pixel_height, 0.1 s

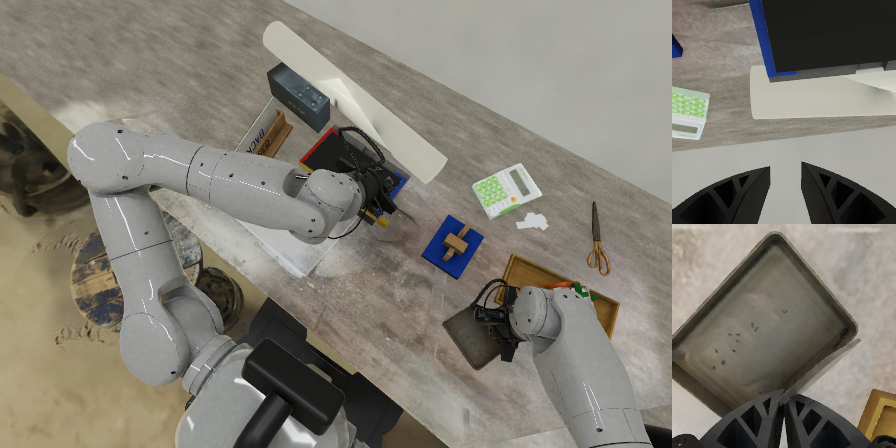R 362 868 66, 0 100 0, 22 0 98, 0. L 100 705 366, 49 67 55, -72 -5 69, 27. Camera 954, 0 94 34, 100 0 0

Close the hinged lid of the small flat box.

R490331080500500500500 L383176249500500500499
